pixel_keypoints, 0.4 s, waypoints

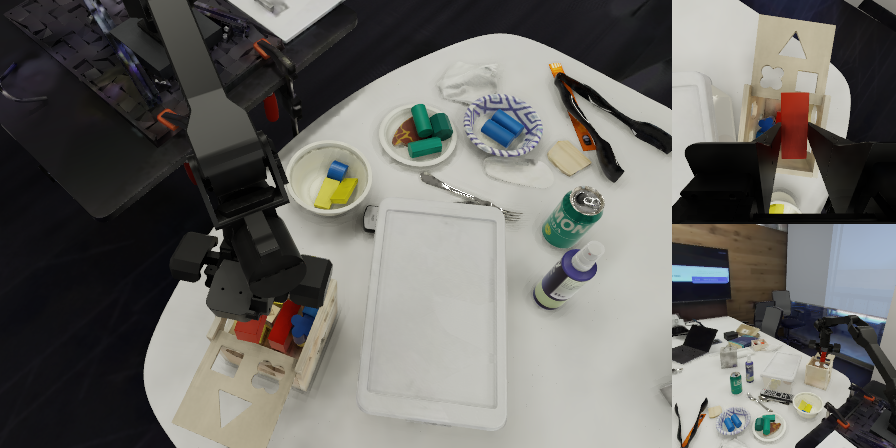R -104 102 684, -6 70 72, -98 -19 11, 26. Camera 845, 0 -47 -88

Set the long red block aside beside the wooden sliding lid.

R366578478403676471373691450
